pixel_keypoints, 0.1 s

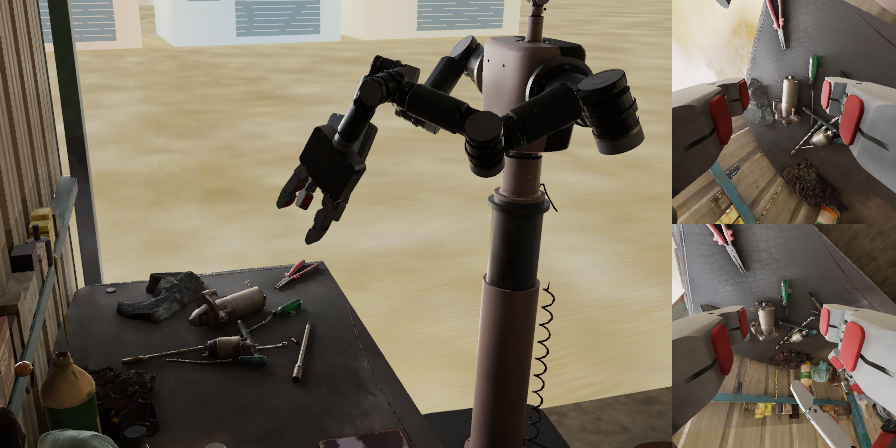R -49 -35 1854, -38 92 -5, 70 25 -67, 101. L -92 -6 1709, -40 63 66, 57 74 -35, 101. Base. Camera 856, 0 -94 -34

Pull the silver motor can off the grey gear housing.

R499418500467472499496488502 L481447500477526499448467501 B509504498
